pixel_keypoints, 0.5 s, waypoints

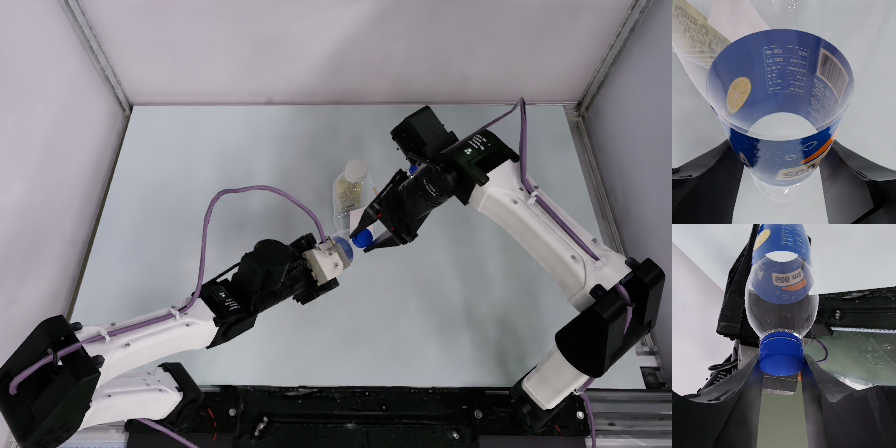R 46 21 809, -51 38 78, 69 72 10, 29. L -26 70 934, 68 -31 67, 48 88 -8, 49. Camera 959, -2 -52 -86

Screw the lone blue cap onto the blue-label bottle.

R579470494524498500542528497 L437594500490566502482546499
